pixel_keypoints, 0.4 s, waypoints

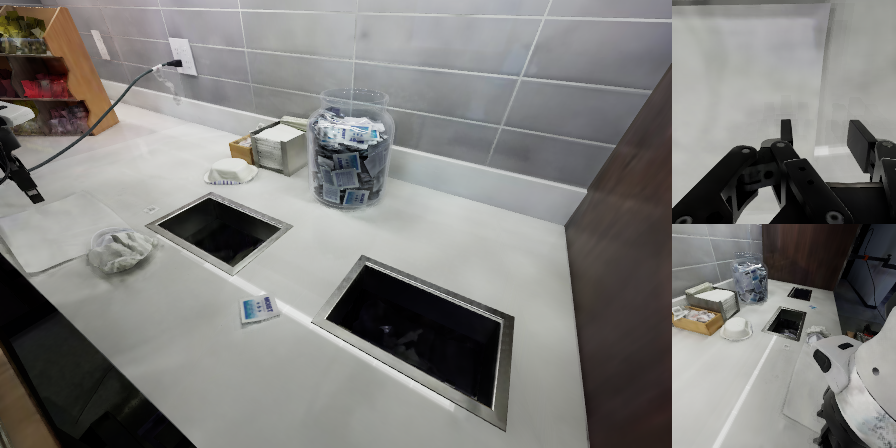R -733 -70 661, -2 79 61, -81 -38 46, 46. Camera 400, 3 -79 -61

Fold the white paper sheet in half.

R175404530212477530205465524
